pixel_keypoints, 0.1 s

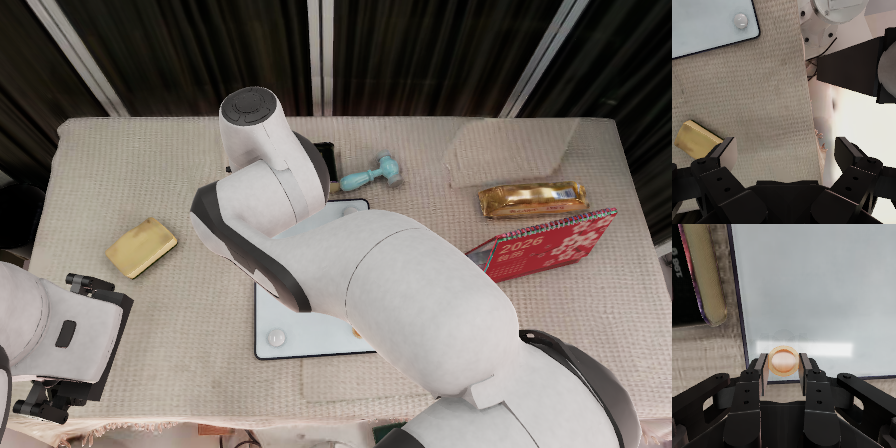R -123 -17 879, -5 39 92, 1 92 -39, 27. L -277 151 544, -3 39 92, -16 90 -39, 85. Camera 847, 3 -39 -92

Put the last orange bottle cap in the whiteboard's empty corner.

R430439517437476509437491521 L207667500
